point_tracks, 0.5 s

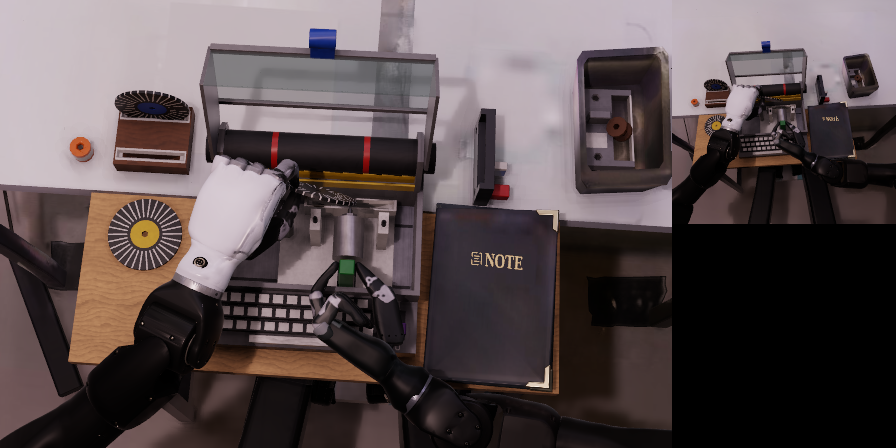R 13 48 1195, -5 -86 52, -100 0 -9, 18, tips -28 94 160, -33 136 174, -34 100 113, -51 109 108, -69 116 101. L -44 -40 1156, 56 -20 81, 21 -90 -37, 3, tips -11 118 149, -9 153 144, 8 124 97, 22 122 94, 44 125 93. Camera 1267, 0 -28 -96
0: (353.1, 364.7, 1.133)
1: (364.1, 266.6, 1.197)
2: (330.4, 266.6, 1.193)
3: (-0.028, 0.094, 0.160)
4: (-0.033, 0.136, 0.174)
5: (-0.034, 0.100, 0.113)
6: (-0.051, 0.109, 0.108)
7: (-0.069, 0.116, 0.101)
10: (225.5, 208.4, 1.060)
11: (297.9, 178.2, 1.152)
12: (293.7, 197.4, 1.161)
13: (-0.011, 0.118, 0.149)
14: (-0.009, 0.153, 0.144)
15: (0.008, 0.124, 0.097)
16: (0.022, 0.122, 0.094)
17: (0.044, 0.125, 0.093)

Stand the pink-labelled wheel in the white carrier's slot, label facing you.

0: (353.1, 364.7, 1.133)
1: (356.2, 266.5, 1.196)
2: (338.6, 266.6, 1.194)
4: (-0.033, 0.135, 0.174)
10: (273.4, 182.9, 1.047)
11: (328.6, 167.1, 1.152)
12: (325.3, 184.9, 1.156)
13: (-0.011, 0.117, 0.149)
